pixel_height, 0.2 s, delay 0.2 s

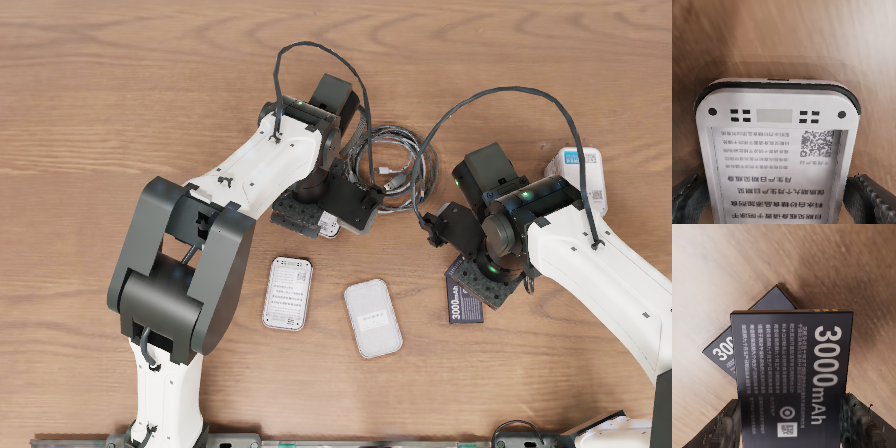R 183 818 204, 0 100 -2, 64 1 77, 47. L -50 866 324, -1 100 0, -40 0 -92, 60. Camera 890, -2 95 33, 100 2 0

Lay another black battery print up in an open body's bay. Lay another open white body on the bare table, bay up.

R484278071500500499490 L310208018499501501517
